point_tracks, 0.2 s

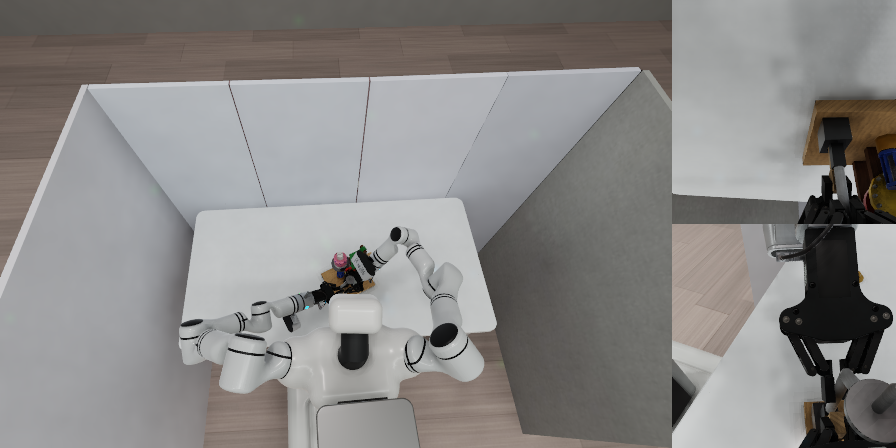R 39 244 1325, -55 63 55, -47 -78 42, 11. L 15 243 1296, 77 -11 63, -46 -78 42, 9. Camera 1356, 1 -48 -88
0: (365.1, 271.1, 1.259)
1: (348.2, 292.4, 1.318)
2: (344.3, 285.3, 1.332)
10: (313.8, 297.9, 1.220)
11: (338.3, 286.7, 1.302)
12: (341.9, 293.4, 1.290)

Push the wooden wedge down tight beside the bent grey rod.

0: (364.5, 271.1, 1.260)
1: (347.0, 291.1, 1.322)
2: (344.5, 286.5, 1.331)
10: (313.8, 298.0, 1.220)
11: (338.8, 287.7, 1.300)
12: (341.3, 292.4, 1.291)
